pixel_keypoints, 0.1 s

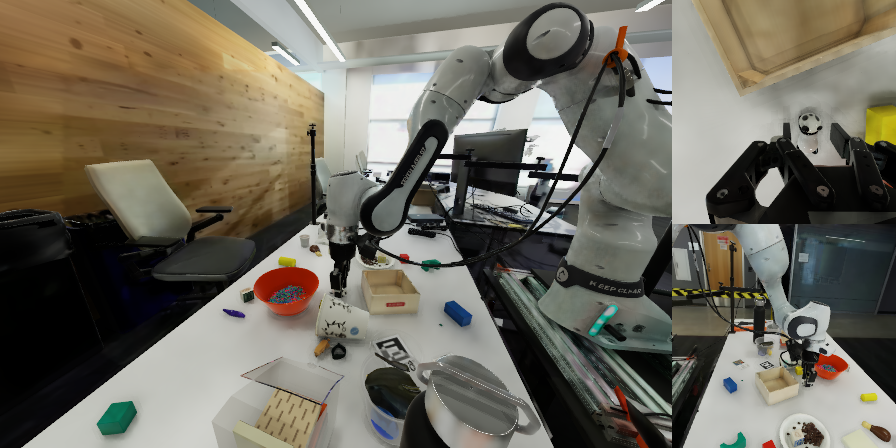R 15 197 659, -1 94 34, -30 32 -90, 50. Camera 428, 2 -94 -34

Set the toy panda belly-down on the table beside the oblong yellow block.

R506544502508586506502609493
